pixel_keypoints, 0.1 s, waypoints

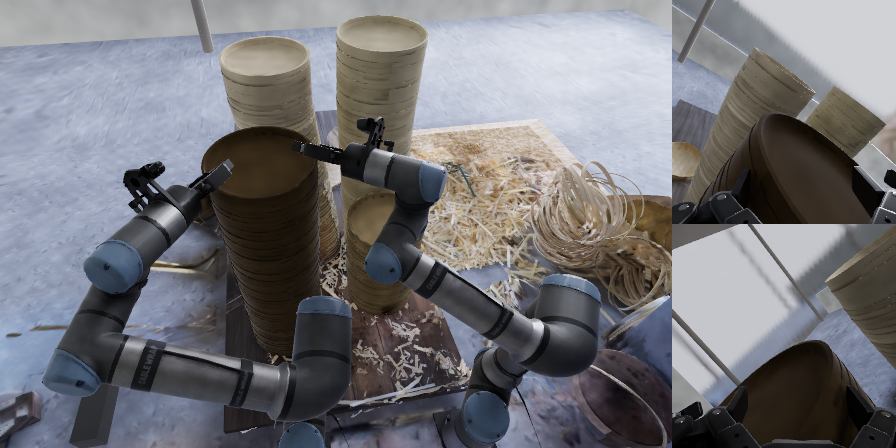R -77 -174 865, -89 -30 34, 38 -9 92, 88. L -251 -112 808, 29 -60 75, 78 -30 -54, 88. Camera 1320, 0 -67 -74

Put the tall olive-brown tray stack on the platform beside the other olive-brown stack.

R516405498456381502478388495 L354462506402403506373428503
